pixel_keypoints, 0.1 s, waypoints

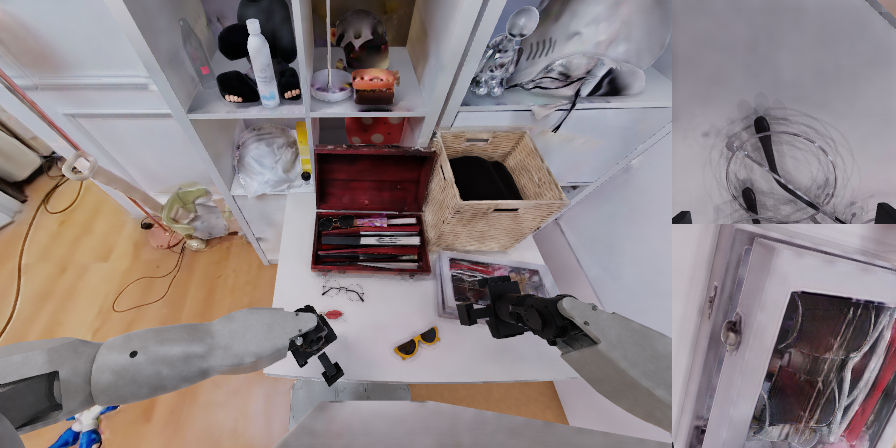R 363 193 619, 2 22 98, -14 -97 22, 80. L -59 319 677, -1 55 84, -81 49 -33, 64. Base. Head 0 58. Camera 804, 0 -53 -85

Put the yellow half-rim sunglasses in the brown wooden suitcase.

R682628501653649503643590499 L477662472465689478495660477 B500500500
